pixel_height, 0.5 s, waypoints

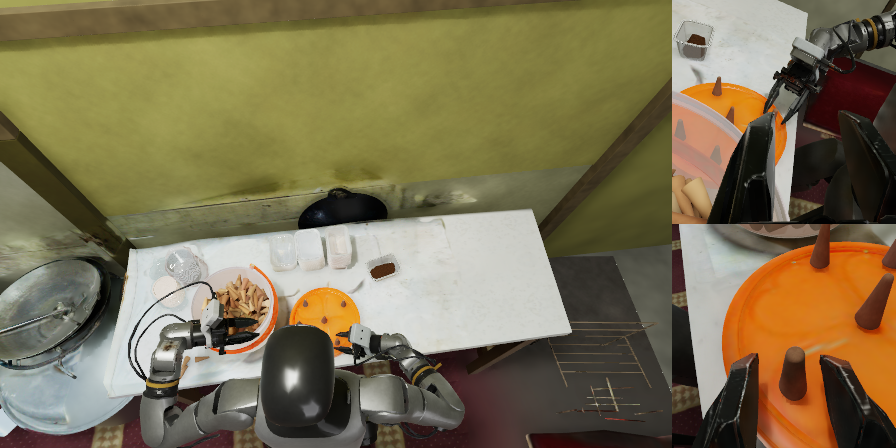R 4 1067 263, -87 46 17, 20 2 98, 31. L -193 880 247, 96 23 18, 25 -33 -91, 30. Camera 1114, 0 86 52, 100 0 0

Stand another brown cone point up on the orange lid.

R351336129500499500499 L254329234500500500501
